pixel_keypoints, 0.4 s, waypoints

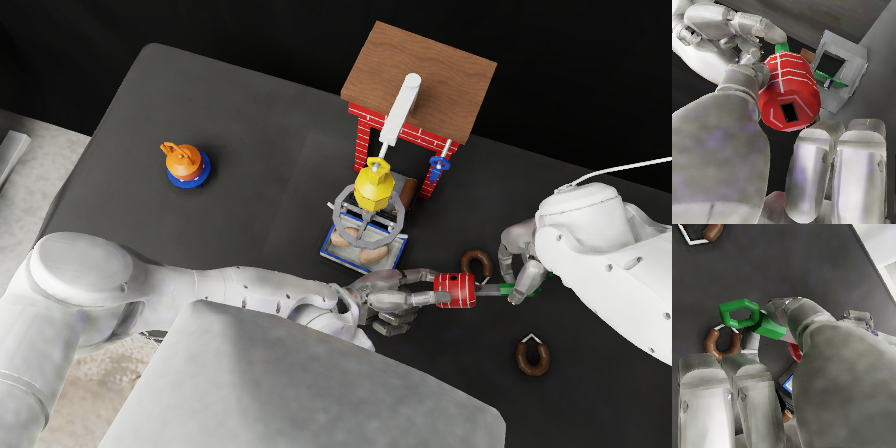R 268 102 713, 7 80 59, -24 59 -77, 16, tips -43 -86 193, -42 -108 193, -22 -77 96, -3 -81 91, 17 -87 82. L 172 112 742, 94 12 -31, 32 -11 94, 50, tips -47 74 197, -47 135 197, -17 82 97, 2 84 90, 22 86 82. Camera 875, 0 -32 -95

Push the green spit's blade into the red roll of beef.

R685507501671594494671607512t500500500m500500500l500500500 L535589499610604471608610529t500500500i500500500
